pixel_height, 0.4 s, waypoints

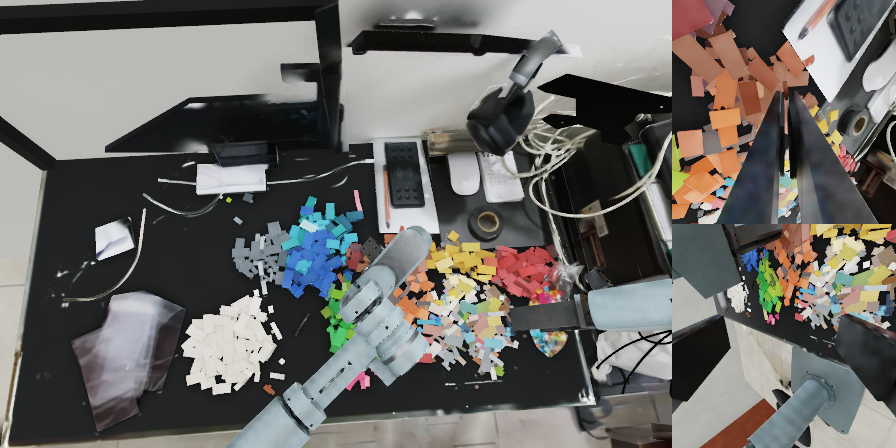R 286 624 65, -71 71 -3, 71 71 3, 88. L 124 753 185, 30 87 38, 61 -48 63, 2. Camera 810, 1 95 31, 100 -1 0

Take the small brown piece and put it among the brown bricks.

R536320185500500500501 L401256060501500500498
